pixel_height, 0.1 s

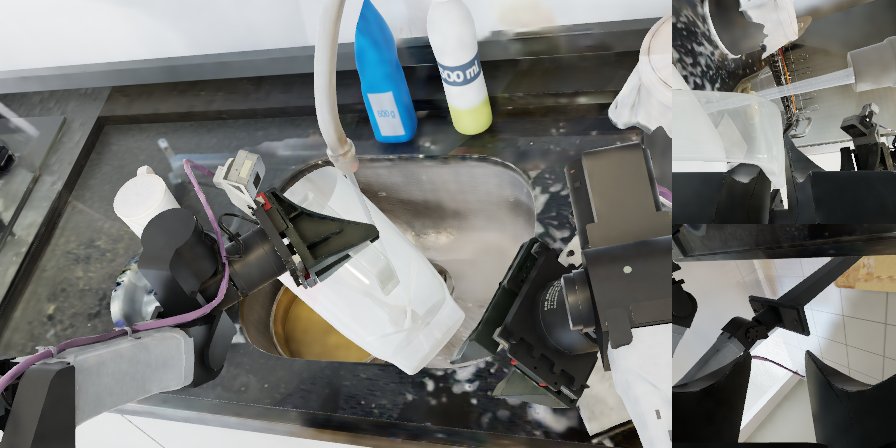R -54 612 301, -56 75 35, 62 66 -42, 44. L -166 645 490, 88 4 47, 18 -95 -27, 8. Camera 847, -23 77 60, 96 29 0

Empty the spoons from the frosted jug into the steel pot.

R486366235500500500501 L383220207472477495492
